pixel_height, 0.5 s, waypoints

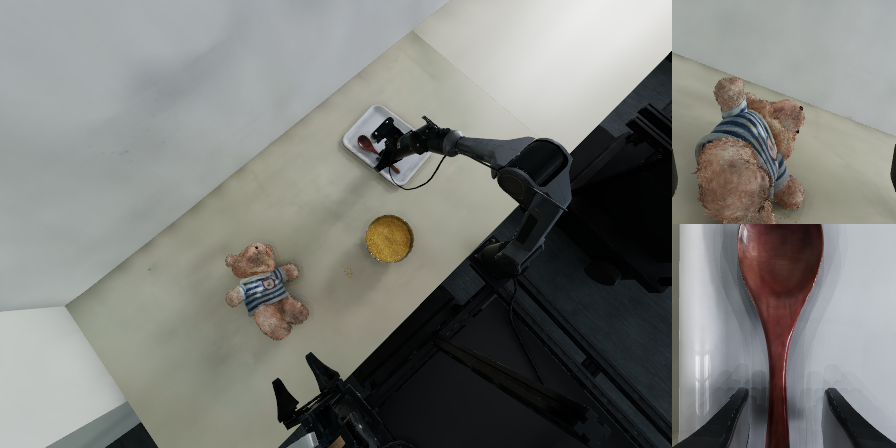R 153 800 404, -28 92 26, 69 1 73, 32. L -88 609 -183, -59 13 79, 69 -42 59, 99. Camera 826, 0 98 21, 100 0 0

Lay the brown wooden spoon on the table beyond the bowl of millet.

R384157022499498499501
